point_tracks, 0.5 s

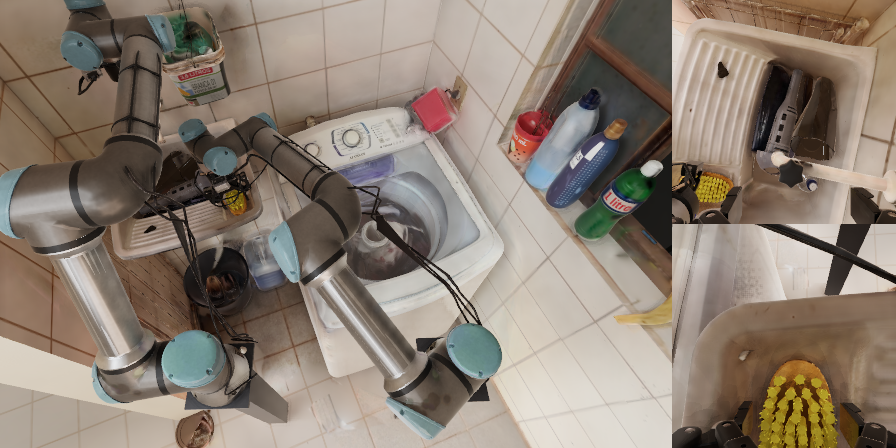R -334 -73 1282, 19 60 78, -92 39 -8, 73. L -550 -333 1098, 2 52 85, -53 -71 45, 87. Camera 962, -2 -52 -85
0: (221.4, 177.4, 1.189)
1: (249.6, 196.8, 1.286)
2: (223.6, 207.7, 1.279)
10: (124.3, 72.2, 0.996)
11: (139.2, 97.6, 1.122)
12: (150.7, 119.1, 1.074)

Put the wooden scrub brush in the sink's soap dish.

0: (217.4, 169.3, 1.154)
1: (246.9, 189.7, 1.251)
2: (219.8, 201.0, 1.244)
10: (124.3, 72.2, 0.996)
11: (139.2, 97.6, 1.123)
12: (150.7, 119.2, 1.074)
